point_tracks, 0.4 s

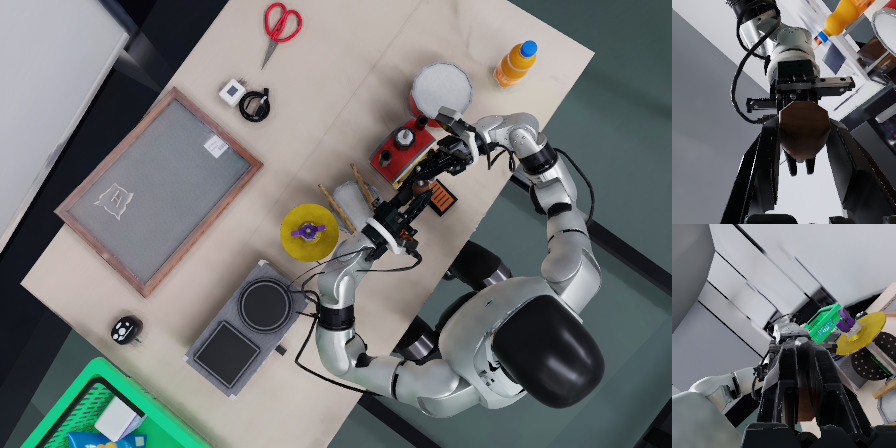R 141 -85 944, -84 47 -28, -49 -42 76, 8. L 152 -60 965, 71 -70 10, -52 -42 75, 28. Camera 1194, 0 -10 -100
0: (470.4, 145.1, 0.978)
1: (422.4, 177.7, 0.934)
2: (412.5, 172.0, 0.955)
10: (374.2, 237.5, 0.954)
11: (413.1, 185.0, 0.983)
12: (430.5, 195.2, 0.947)

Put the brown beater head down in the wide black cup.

0: (470.5, 145.1, 0.978)
1: (421.1, 176.9, 0.937)
2: (414.1, 172.9, 0.952)
10: (374.3, 237.5, 0.954)
11: (410.6, 183.5, 0.989)
12: (433.3, 196.8, 0.942)
